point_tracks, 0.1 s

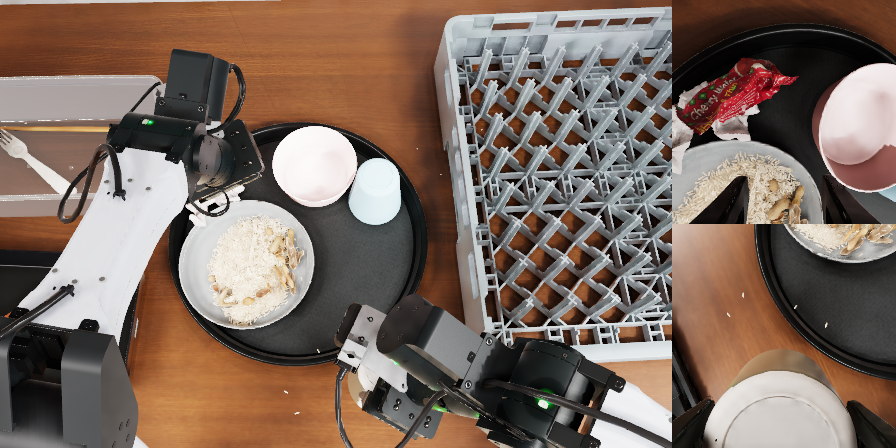R 49 159 714, -44 13 89, 43 -84 33, 62. L -130 -71 837, 12 -1 99, 91 -40 -12, 35. Camera 888, 0 -36 -93
0: (447.4, 379.5, 0.607)
1: (366.0, 405.7, 0.700)
2: (396.6, 336.4, 0.727)
10: (203.0, 159.3, 0.718)
11: (253.2, 159.0, 0.833)
12: (214.4, 176.8, 0.840)

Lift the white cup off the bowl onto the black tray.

0: (454.3, 394.5, 0.628)
1: (375.4, 414.1, 0.723)
2: (405.0, 350.9, 0.748)
10: (220.8, 163.4, 0.716)
11: (266.1, 158.4, 0.832)
12: (227.5, 177.7, 0.838)
